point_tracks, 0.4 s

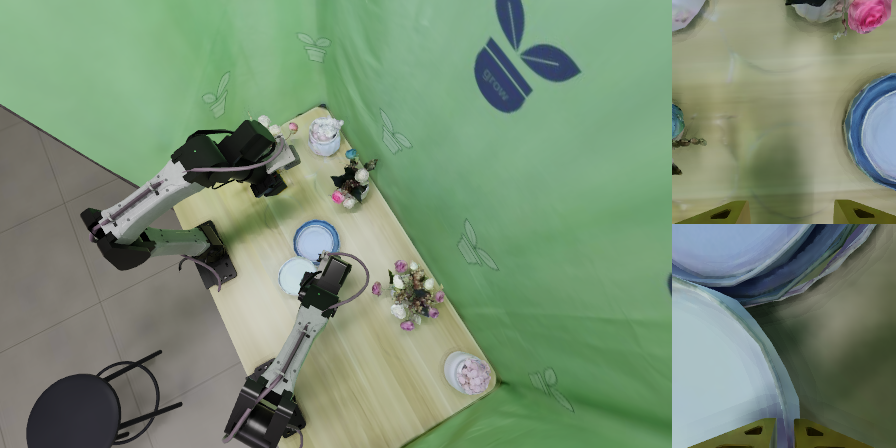R -60 166 964, -19 -5 98, 91 36 19, 5. L -143 -115 841, 41 4 91, 47 85 -25, 30. Camera 1035, 0 -24 -97
0: (321.2, 292.6, 0.846)
1: (311.1, 280.5, 0.962)
2: (319.1, 283.4, 0.966)
10: (247.1, 168.9, 0.732)
11: (282.8, 185.9, 0.835)
12: (274.2, 169.7, 0.847)

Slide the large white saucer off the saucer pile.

0: (311.7, 305.8, 0.844)
1: (301.8, 289.9, 0.958)
2: (308.4, 291.6, 0.963)
10: (256.6, 189.4, 0.786)
11: (291.0, 205.7, 0.883)
12: (282.7, 191.6, 0.900)
